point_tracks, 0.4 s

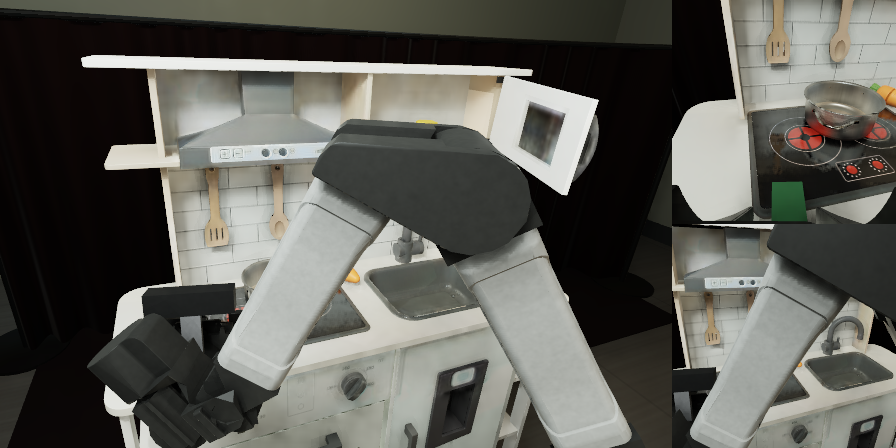R -168 187 567, -15 -19 97, 99 -4 15, 54. Camera 424, 4 -92 -39
0: (198.7, 416.7, 0.451)
1: (185.2, 363.1, 0.562)
2: (240.8, 358.3, 0.573)

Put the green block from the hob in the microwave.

0: (200.0, 417.3, 0.452)
1: (186.1, 364.5, 0.563)
2: (241.4, 359.0, 0.574)
